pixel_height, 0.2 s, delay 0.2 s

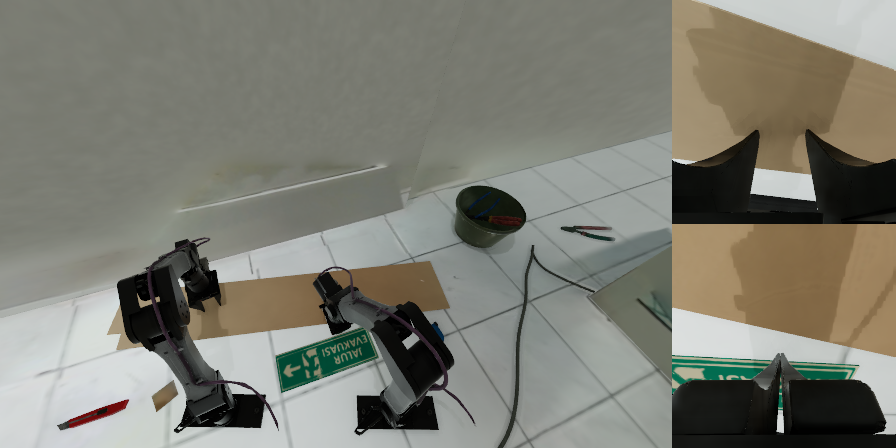R 15 880 306, -8 97 22, 92 -1 39, 0. L -423 879 388, -2 100 5, 91 0 42, 50. Camera 895, 0 76 65, 100 -1 0

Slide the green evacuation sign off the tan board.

R343335024499502501500 L212306011499501500499
